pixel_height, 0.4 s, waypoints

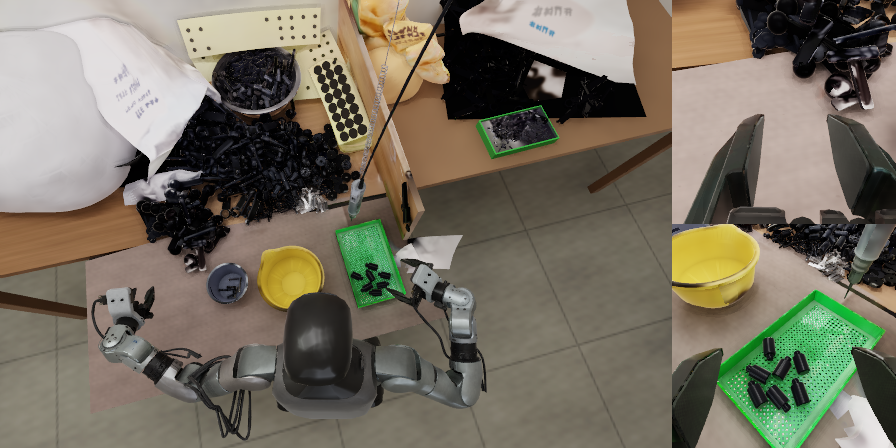R 173 941 195, -78 44 45, 50 1 86, 80. L -484 964 158, -6 57 82, 100 0 8, 39. Camera 1108, 1 94 34, 100 -1 0

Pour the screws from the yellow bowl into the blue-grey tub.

R399276164499501499501 L143291143500500500501
